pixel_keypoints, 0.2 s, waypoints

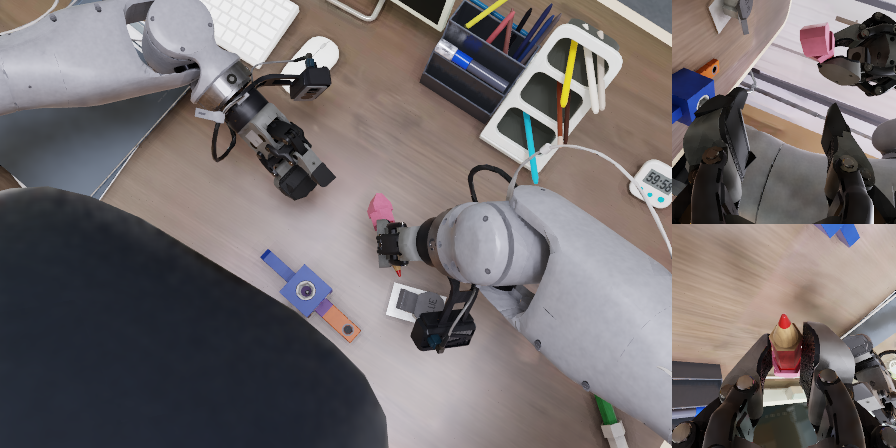R 69 25 782, -38 4 92, -92 5 -38, 21. L -26 -56 802, 69 69 21, 39 -12 -91, 51. Camera 967, 0 -18 -98

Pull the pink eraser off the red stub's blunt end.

R596505499550506492536509501 L415318510492402500474427493
